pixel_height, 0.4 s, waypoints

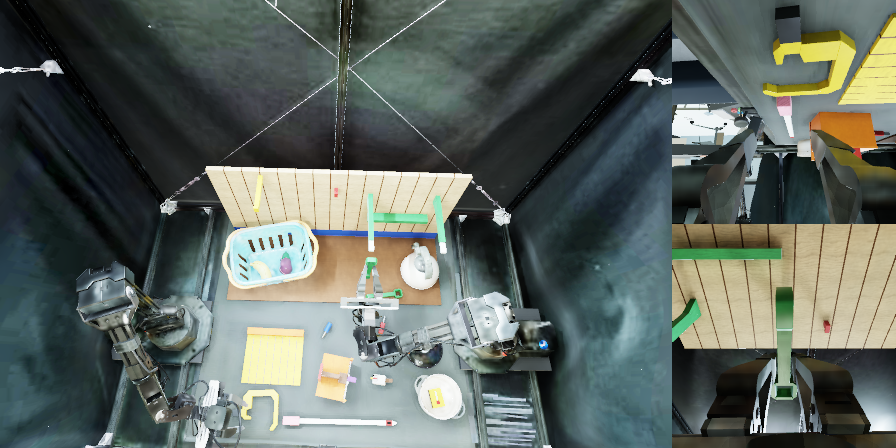R 114 977 349, 2 -17 99, -100 0 2, 11. L -218 1136 -9, 74 66 -8, 11 0 99, 44. Camera 1228, 2 90 44, 100 -2 0

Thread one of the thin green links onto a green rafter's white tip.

R370265251500500500489 L242416092500500501501
